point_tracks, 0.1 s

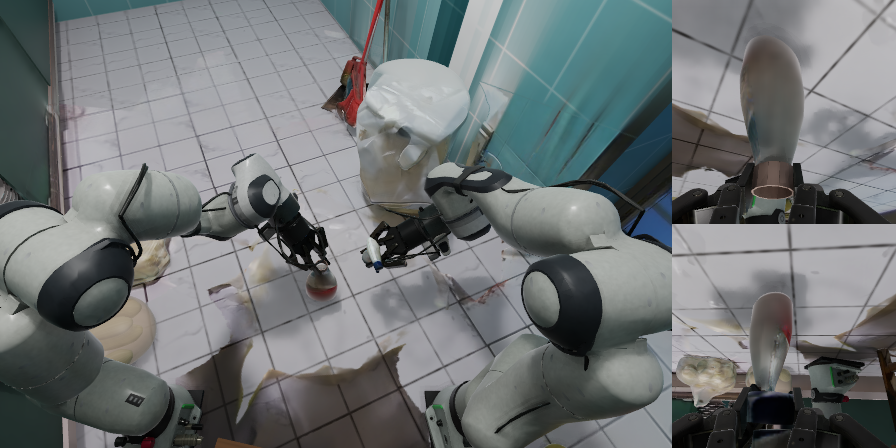R 87 93 1015, -81 50 30, 32 82 -48, 38. L -40 116 1018, 51 74 44, 59 -67 45, 34. Camera 1108, 2 -55 -83
0: (406.0, 236.6, 0.978)
1: (364.0, 249.1, 1.028)
2: (371.7, 267.4, 1.001)
10: (297.3, 234.2, 0.966)
11: (327.4, 259.3, 1.030)
12: (315.4, 273.5, 1.006)

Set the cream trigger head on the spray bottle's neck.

0: (409.1, 234.4, 0.980)
1: (368.3, 250.7, 1.020)
2: (370.6, 257.0, 1.010)
10: (302.6, 237.1, 0.969)
11: (328.6, 266.0, 1.027)
12: (324.2, 271.3, 1.017)
